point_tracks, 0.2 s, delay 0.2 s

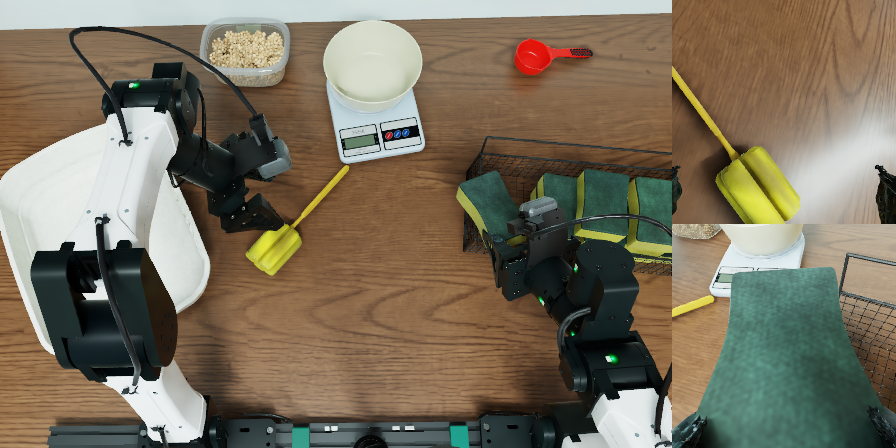R 234 8 783, -33 -60 73, 93 -34 14, 50. L -93 -37 805, 65 35 68, 20 78 -60, 82. Camera 915, -4 -34 -94
0: (559.3, 289.6, 0.695)
1: (482.8, 238.8, 0.778)
2: (527.7, 221.4, 0.788)
10: (201.6, 162.2, 0.723)
11: (275.3, 225.9, 0.774)
12: (265.6, 171.8, 0.835)

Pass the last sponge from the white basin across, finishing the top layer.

0: (567.3, 273.4, 0.726)
1: (533.9, 207.0, 0.813)
2: (581.0, 213.9, 0.807)
10: (201.6, 162.3, 0.723)
11: (275.4, 226.1, 0.774)
12: (265.5, 171.7, 0.835)
